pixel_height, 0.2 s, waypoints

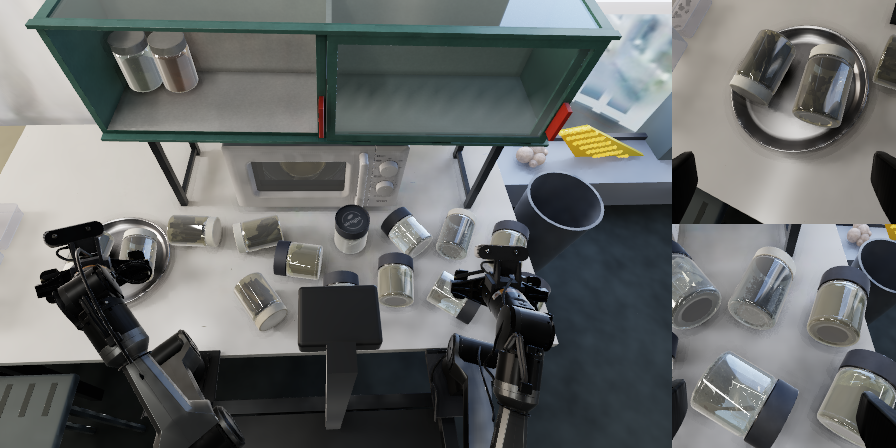R 316 701 328, 17 71 68, 99 -10 -14, 99. L -416 662 316, -45 74 50, 87 25 42, 99. Camera 918, 2 84 54, 100 -2 0

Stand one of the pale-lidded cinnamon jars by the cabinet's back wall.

R489278217 L106260220479509480500
